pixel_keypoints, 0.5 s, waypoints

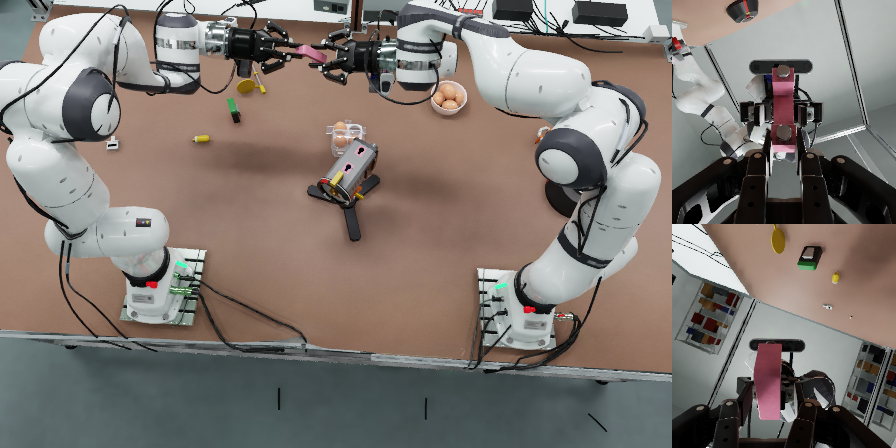R -56 -431 1125, -95 -12 28, -13 99 0, 46. L -96 -440 1114, 99 13 -2, 13 -99 0, 22. Camera 1276, 1 -36 -93

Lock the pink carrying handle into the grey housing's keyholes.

R524250499481230499478268499 L416234499462237499461249499
